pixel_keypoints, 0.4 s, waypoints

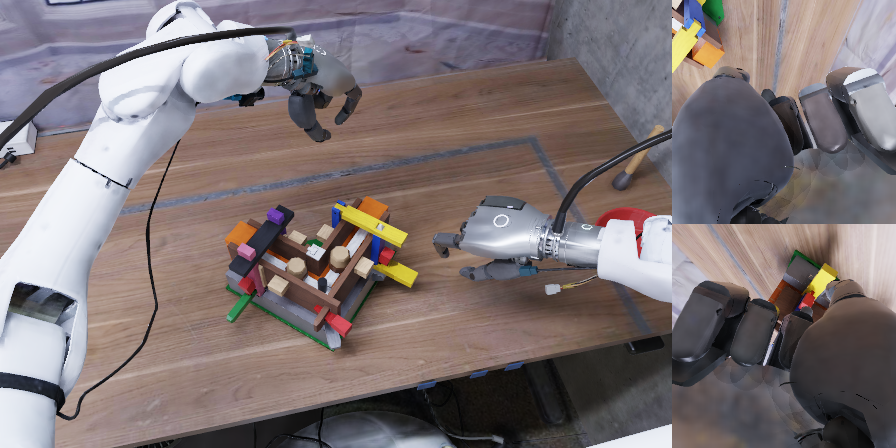R 185 60 820, -22 34 91, 70 71 -10, 25, tips -31 -140 247, -30 -176 249, -8 -135 151, 11 -139 143, 32 -146 135. L -5 -143 787, 5 51 86, 52 -75 41, 22, tips -21 151 239, -20 179 239, 0 141 147, 18 144 139, 35 150 128. Camera 883, 0 -56 -83

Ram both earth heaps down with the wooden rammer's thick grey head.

R689487539658496545677522542i500500500m500500500 L484259508496337508481367506r500500500
